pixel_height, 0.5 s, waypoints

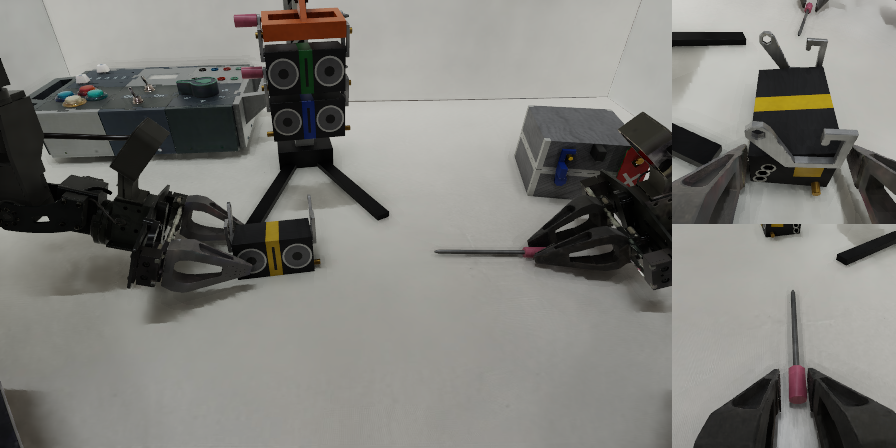R 227 302 342, -90 43 5, 6 1 100, 17. L -111 294 338, 93 36 9, 15 -14 -98, 66. Camera 315, -1 61 79, 100 2 0

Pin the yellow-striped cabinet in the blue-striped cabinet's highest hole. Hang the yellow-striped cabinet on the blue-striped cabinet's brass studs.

R542248013502499499488 L241248021501500500491
